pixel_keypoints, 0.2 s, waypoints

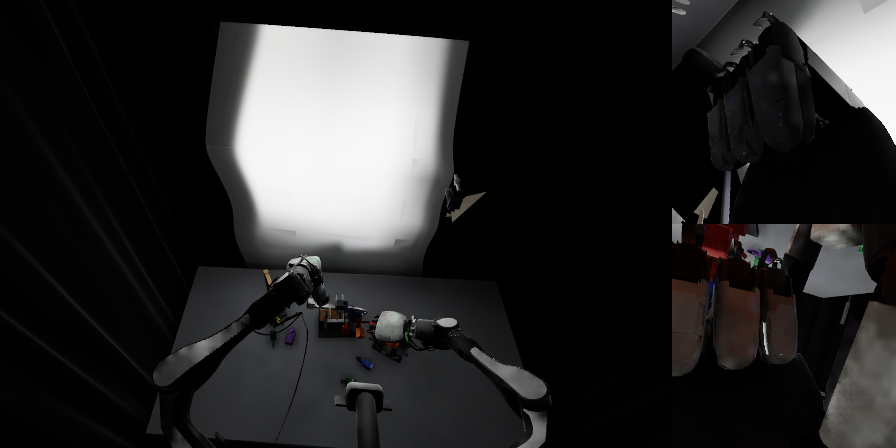R 162 404 1130, -26 88 40, 85 40 -33, 26, tips 31 101 75, 33 48 80, 25 75 10, 40 75 -2, 55 74 -17. L -42 207 1024, 76 48 44, -15 -53 84, 38, tips 34 -106 71, 35 -42 73, 16 -73 11, 30 -72 -4, 44 -72 -18. Camera 1166, 3 -68 -73

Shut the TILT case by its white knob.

R561650517544689510554699513t500501500i500500500l500500500 L452580500485594504487618497i500500500
